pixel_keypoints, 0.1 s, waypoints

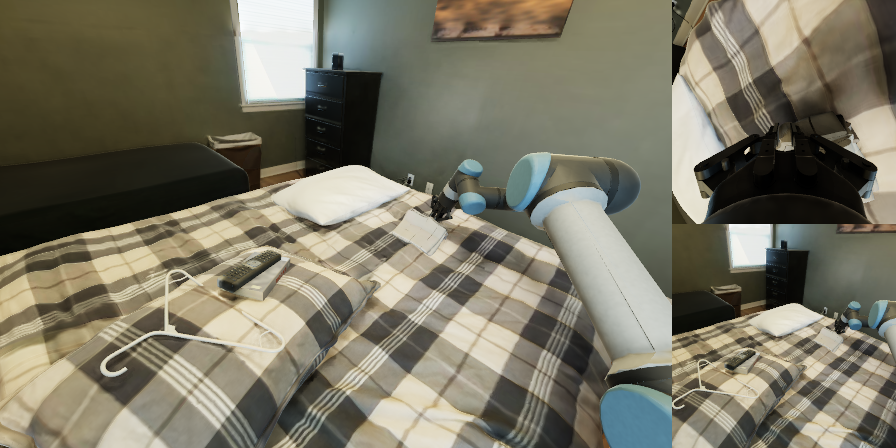R 426 -29 1206, -18 58 79, 28 80 -53, 18. Camera 685, 5 -86 -51

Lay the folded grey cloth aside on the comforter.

R611463500593480509601501491
